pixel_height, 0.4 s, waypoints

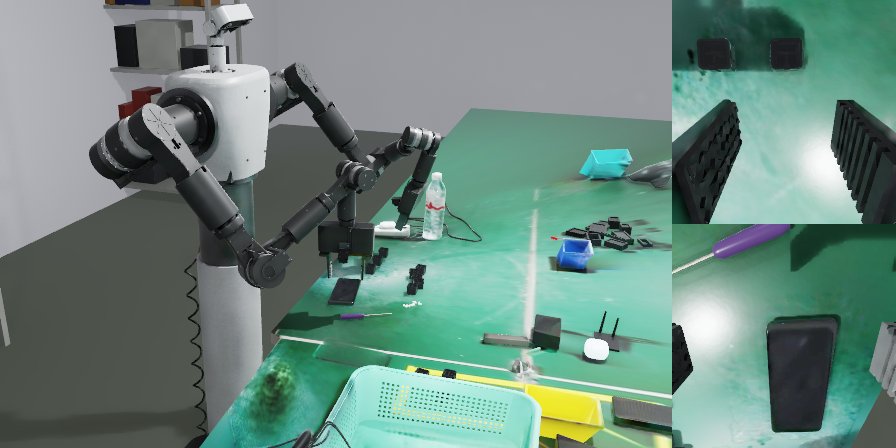R 27 770 1729, 0 100 1, -98 0 17, 80. L 205 758 2085, -30 95 11, 34 0 94, 42. Camera 877, 0 34 94, 100 0 0

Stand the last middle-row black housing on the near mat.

done
